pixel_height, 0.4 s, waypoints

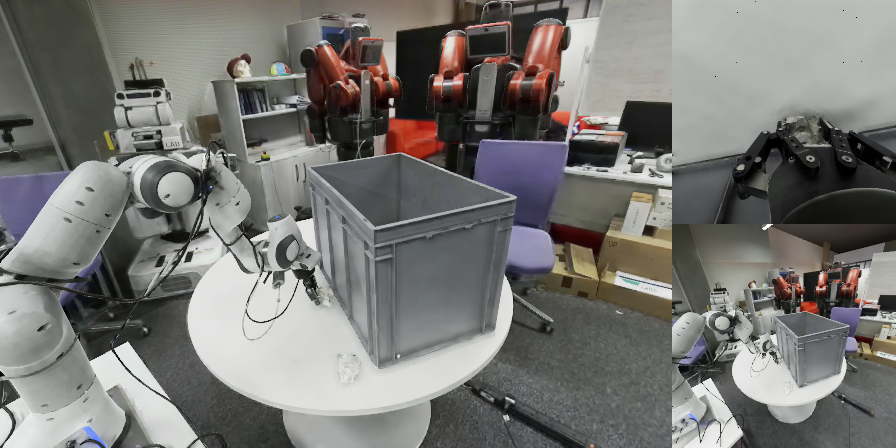R -119 725 974, 26 96 8, -12 -5 99, 55. Camera 742, -3 41 91, 100 7 0

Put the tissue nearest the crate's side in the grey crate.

R315293042500500501460
